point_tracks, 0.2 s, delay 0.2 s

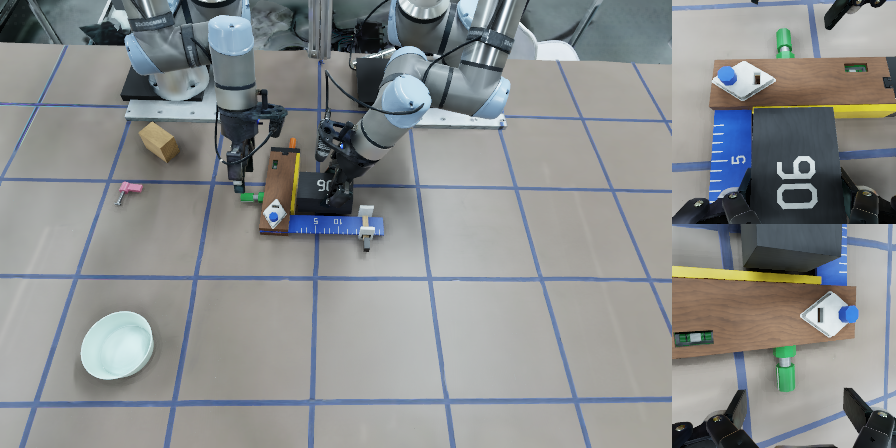R -200 -92 907, -6 80 60, -2 60 -80, 87. L -22 -74 915, -46 43 77, 4 -86 51, 71. Camera 803, 5 -51 -86
0: (240.0, 130.6, 0.836)
1: (249.1, 169.7, 0.950)
2: (239.4, 195.0, 0.865)
10: (352.9, 160.2, 0.822)
11: (327.3, 173.7, 0.938)
12: (325.0, 207.7, 0.892)

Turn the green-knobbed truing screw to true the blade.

0: (240.1, 130.5, 0.836)
1: (249.2, 169.6, 0.950)
2: (239.4, 195.0, 0.865)
10: (351.7, 162.8, 0.825)
11: (325.6, 183.1, 0.931)
12: (324.3, 202.0, 0.905)
